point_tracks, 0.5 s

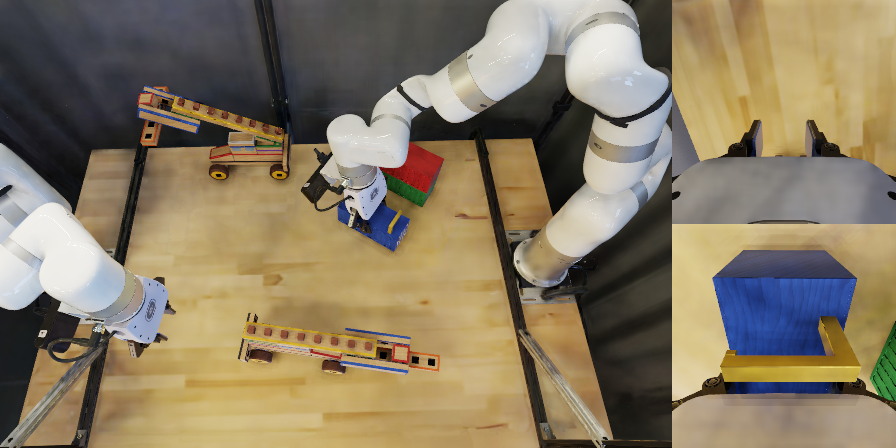R 90 -14 1045, 24 55 80, 54 -76 36, 64. L -324 186 807, 2 44 90, 14 -89 43, 42. Camera 988, -2 -44 -90
0: (364.0, 187.5, 0.949)
1: (364.4, 231.5, 1.030)
2: (382.3, 205.2, 1.060)
10: (133.9, 306.5, 0.699)
11: (167.1, 307.6, 0.821)
12: (156.7, 340.6, 0.794)

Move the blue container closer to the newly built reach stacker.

0: (364.0, 189.2, 0.955)
1: (365.6, 230.9, 1.039)
2: (380.9, 208.3, 1.064)
10: (133.8, 306.4, 0.700)
11: (167.2, 307.2, 0.821)
12: (156.6, 340.9, 0.794)
